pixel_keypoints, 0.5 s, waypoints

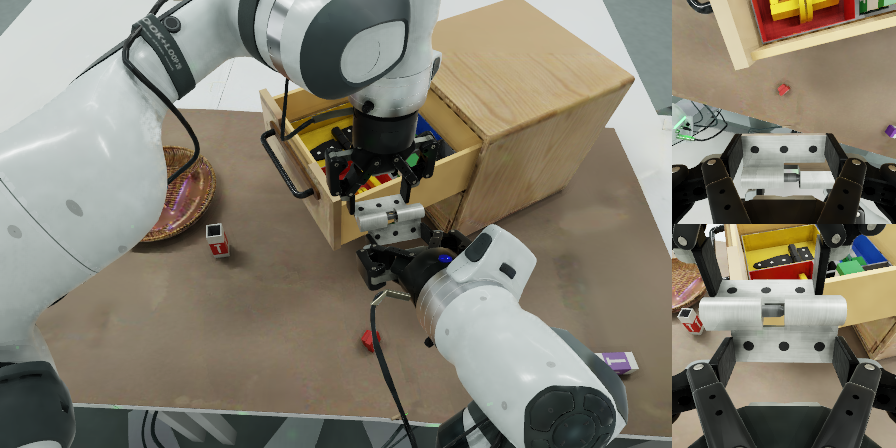R 83 16 622, -24 -38 89, 97 -19 18, 75. L 59 -29 628, 1 67 74, 97 -20 16, 75. Camera 862, 0 -57 -82

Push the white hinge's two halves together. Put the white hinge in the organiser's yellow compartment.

R585585496520529498578511495 L547363498570460497512476500
